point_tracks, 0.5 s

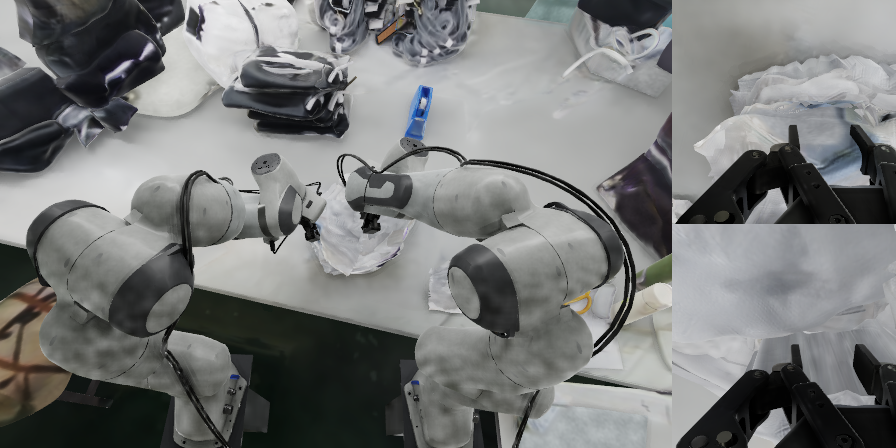R 77 -1 1112, -28 50 82, 7 86 -50, 45. L -58 19 1105, 27 44 86, -21 -84 50, 44. Camera 1104, 1 -50 -87
0: (377.2, 201.6, 1.014)
1: (361.1, 214.4, 1.128)
2: (363.4, 233.4, 1.096)
10: (301.9, 211.5, 1.002)
11: (314.3, 221.5, 1.121)
12: (318.2, 240.0, 1.089)

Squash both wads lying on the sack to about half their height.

0: (384.3, 188.0, 0.969)
1: (366.4, 209.7, 1.071)
2: (367.3, 215.7, 1.061)
10: (296.4, 200.9, 0.950)
11: (311.7, 218.8, 1.058)
12: (312.9, 224.9, 1.048)
